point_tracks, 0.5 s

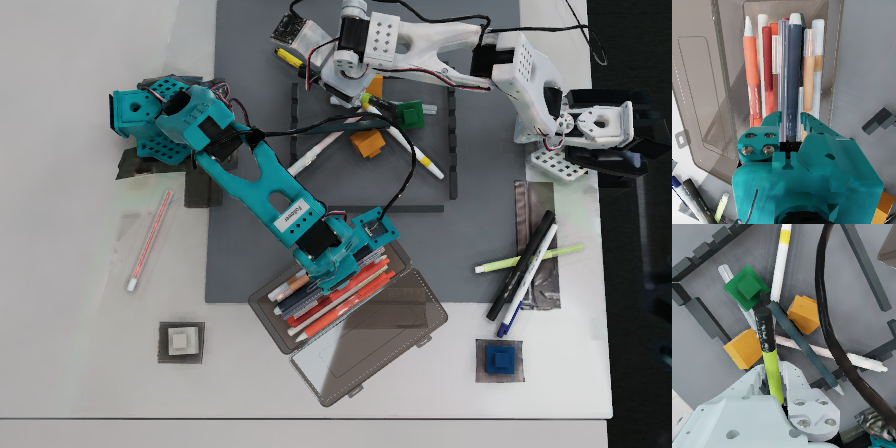R 15 -149 822, 4 15 99, -55 83 -11, 12. L 0 62 826, 8 24 97, -56 -79 25, 17. Camera 863, -4 -16 -99
0: (346.0, 58.3, 0.703)
1: (356.1, 87.0, 0.823)
2: (341.5, 108.6, 0.820)
10: (326.6, 256.5, 0.710)
11: (327.7, 263.8, 0.831)
12: (345.2, 289.0, 0.822)

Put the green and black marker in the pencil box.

0: (346.1, 58.3, 0.703)
1: (353.4, 90.9, 0.823)
2: (344.1, 104.6, 0.820)
10: (324.8, 253.5, 0.690)
11: (326.7, 262.0, 0.811)
12: (344.4, 287.5, 0.802)
